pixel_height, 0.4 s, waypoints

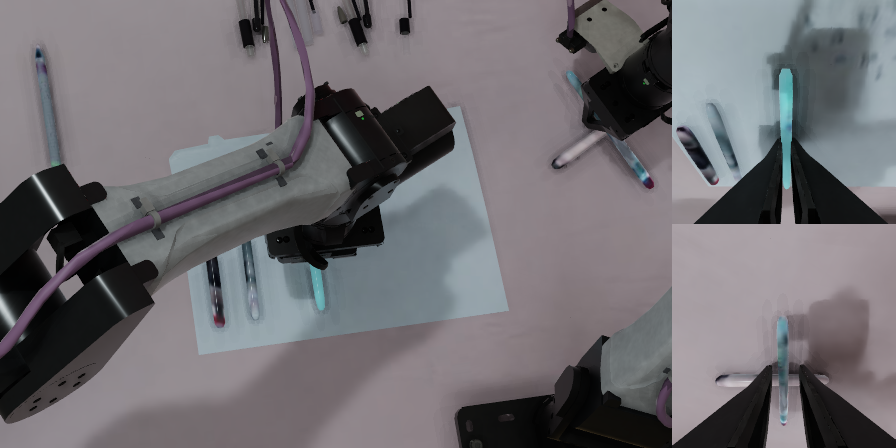R 383 831 373, -6 100 7, 80 0 59, 27. L 79 834 224, -1 100 -1, 99 1 15, 7. Camera 851, 12 95 28, 99 -12 0

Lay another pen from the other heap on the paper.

R601114018499501500501 L311240015500499500493
